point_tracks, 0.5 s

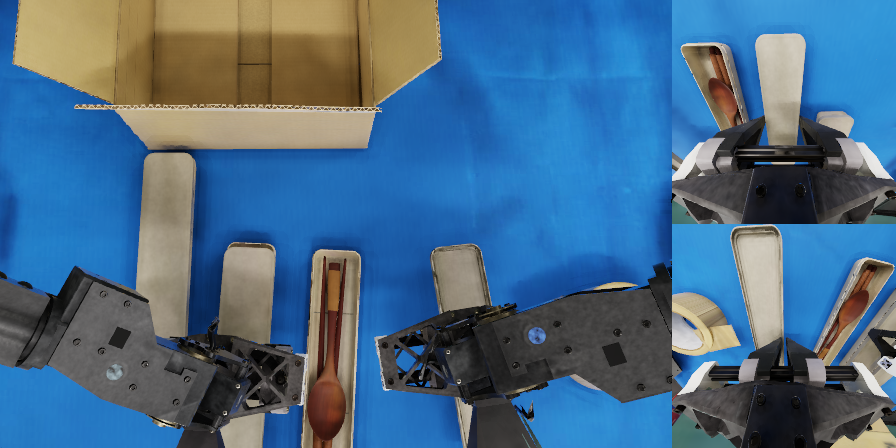R 110 123 602, -2 21 98, -99 14 -5, 2. L -98 150 632, 4 20 98, -100 -5 5, 55. Camera 681, 2 -21 -98
0: (478.3, 348.7, 0.485)
1: (459.6, 348.7, 0.603)
2: (437.6, 351.9, 0.602)
10: (212.0, 375.5, 0.514)
11: (204.0, 368.3, 0.634)
12: (276.4, 373.2, 0.629)

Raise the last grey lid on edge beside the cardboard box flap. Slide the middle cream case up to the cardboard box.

0: (478.3, 348.7, 0.485)
1: (458.7, 348.8, 0.603)
2: (438.5, 351.8, 0.602)
10: (212.1, 338.6, 0.527)
11: (208.0, 338.4, 0.646)
12: (270.1, 342.5, 0.643)
